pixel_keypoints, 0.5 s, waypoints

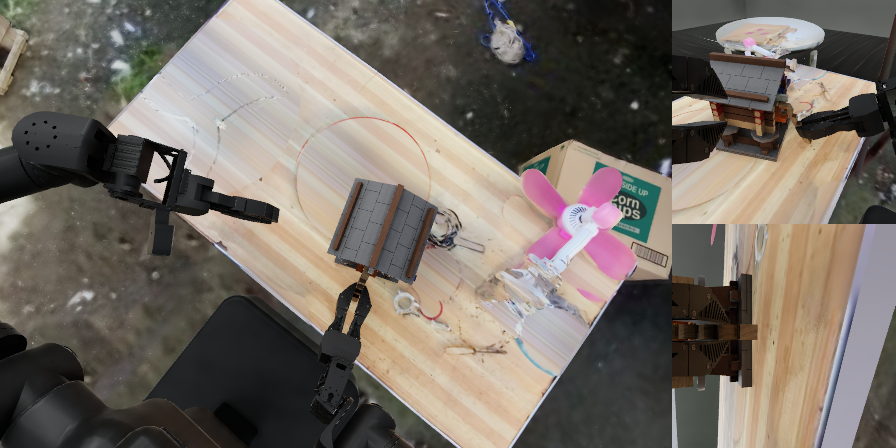R 51 153 916, 31 -73 61, -94 -35 6, 16. L -126 -16 757, 81 22 55, -57 9 81, 24. Camera 985, 0 -18 -98

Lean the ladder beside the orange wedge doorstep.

R506671496526604500519599499 L371463500428489503440485497
